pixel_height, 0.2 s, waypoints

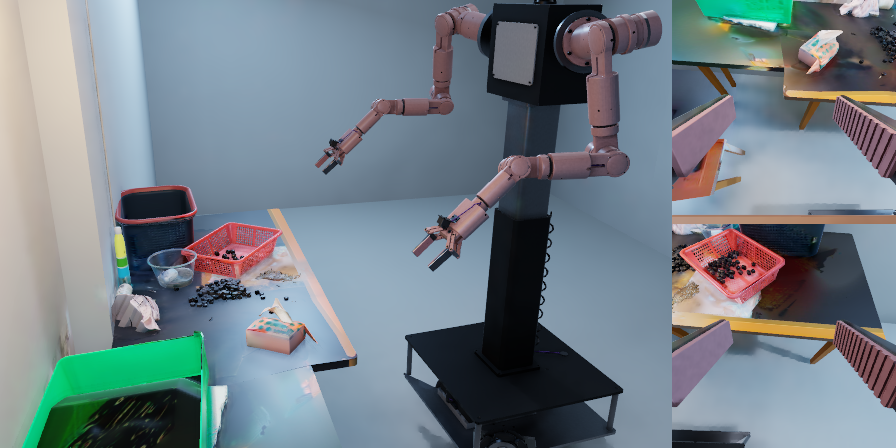R -60 611 2255, -71 67 -23, -33 -2 94, 81. L 209 613 1409, -71 67 -22, -30 -1 95, 81. Base. Camera 852, 0 34 94, 100 0 0

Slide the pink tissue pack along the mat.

R320170241500500500500 L422262239500500500500 B509503500
